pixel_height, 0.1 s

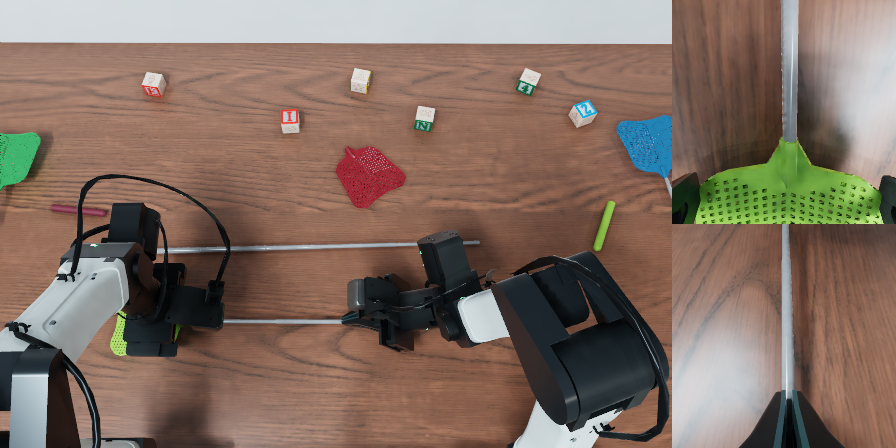R 7 868 226, -87 50 0, 0 0 100, 6. L -262 858 226, 3 100 2, -2 2 -100, 85. Camera 893, -2 91 41, 100 2 0

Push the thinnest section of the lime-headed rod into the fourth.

R351320025500500500495 L193320034500497498490
